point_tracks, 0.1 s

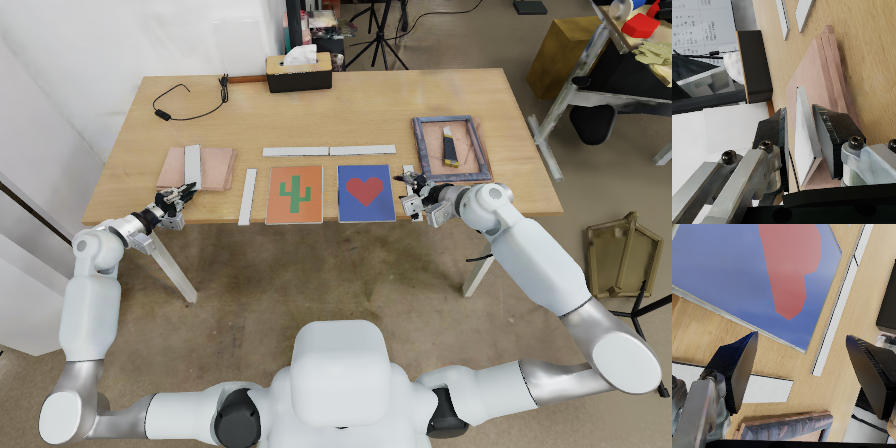R 173 -101 1026, -47 -23 85, -35 -84 -42, 60. L -408 -105 1066, 53 -58 62, -10 68 72, 17. Camera 886, -2 -55 -84
0: (427.8, 194.6, 0.924)
1: (402.3, 199.9, 1.043)
2: (394.2, 174.6, 1.010)
10: (160.0, 210.9, 0.991)
11: (195.4, 192.4, 1.079)
12: (193.1, 182.7, 1.053)

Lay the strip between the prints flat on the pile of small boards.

10: (161.7, 214.0, 1.003)
11: (196.7, 196.2, 1.092)
12: (194.4, 185.8, 1.064)
